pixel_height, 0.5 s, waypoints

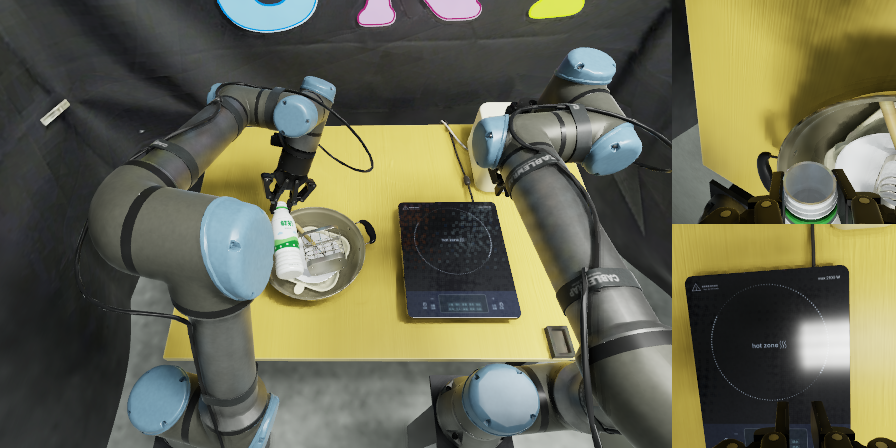R 345 720 526, -9 100 0, 100 9 -5, 17. L -158 840 565, -35 83 -44, 86 47 20, 35. Camera 999, -2 85 53, 100 2 0

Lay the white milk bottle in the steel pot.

R504190279500500500499 L283215130500500500466
